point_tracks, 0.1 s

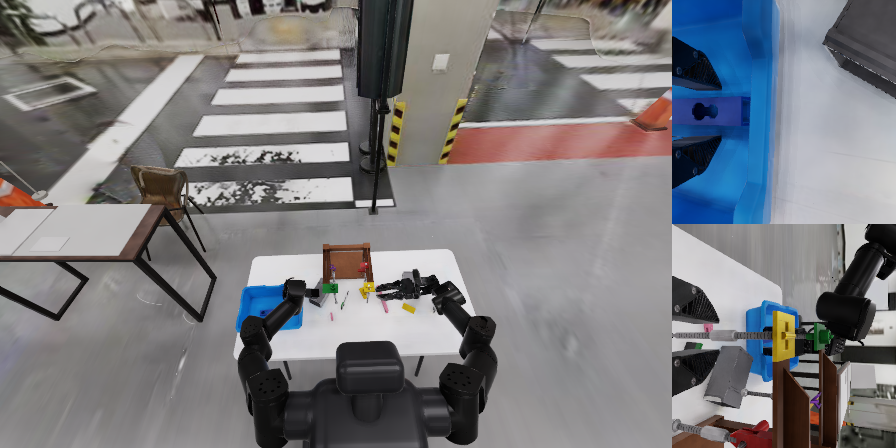R 198 320 1263, -95 21 22, -2 -76 65, 24. L -252 441 1411, -26 65 71, 10 76 -65, 41. Camera 1376, -3 -65 -76
0: (404.9, 289.2, 1.237)
1: (379.3, 297.6, 1.249)
2: (378.2, 288.9, 1.277)
10: (290.5, 298.8, 1.325)
11: (287.1, 315.0, 1.391)
12: (287.3, 303.7, 1.431)

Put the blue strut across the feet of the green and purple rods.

0: (404.9, 289.2, 1.237)
1: (379.3, 297.7, 1.249)
2: (378.2, 288.8, 1.278)
10: (292.2, 298.5, 1.328)
11: (288.1, 315.0, 1.392)
12: (288.3, 303.5, 1.432)
